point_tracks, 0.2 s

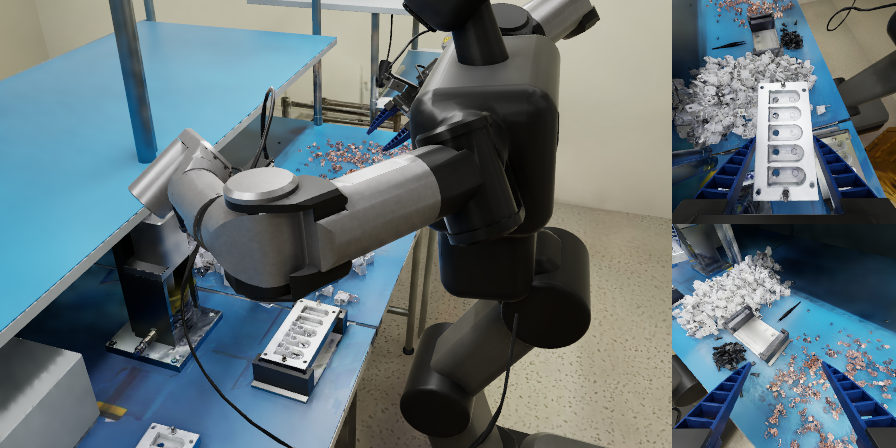R 108 -209 1480, -72 67 15, -30 -51 81, 101. L -131 33 1072, 34 38 86, 85 28 -45, 79. Camera 755, 0 -84 -54
0: (415.9, 105.1, 1.462)
1: (388.9, 149.2, 1.431)
2: (371.1, 130.1, 1.529)
10: (229.9, 216.1, 0.968)
11: (285.3, 250.5, 1.049)
12: (241.1, 234.4, 1.094)

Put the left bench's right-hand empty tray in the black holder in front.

0: (416.0, 105.2, 1.462)
1: (389.0, 149.3, 1.431)
2: (371.1, 130.1, 1.529)
10: (243.1, 196.5, 1.002)
11: (286.6, 228.4, 1.092)
12: (261.8, 219.0, 1.119)
